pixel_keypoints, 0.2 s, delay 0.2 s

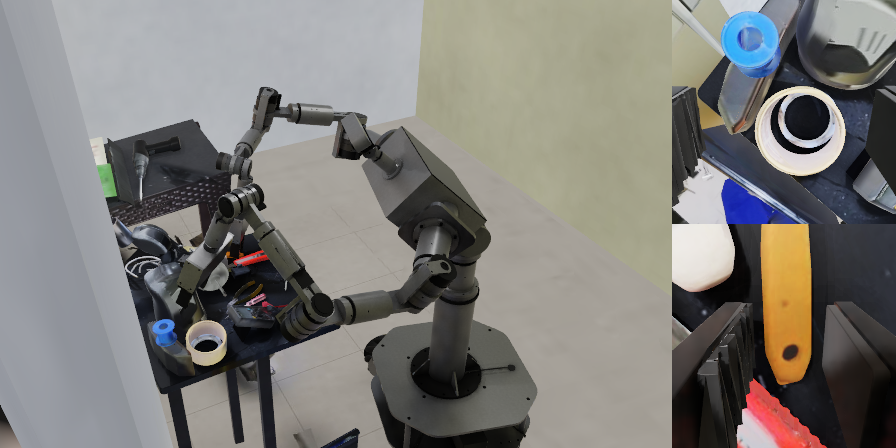R -303 78 2039, -18 80 58, 15 -56 82, 29. L -340 159 1582, -40 66 63, 36 -52 77, 68. Base. Camera 1246, 0 -83 -56

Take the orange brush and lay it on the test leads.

R405493501399545503403534499 L371553500366585498348616502 B500500500
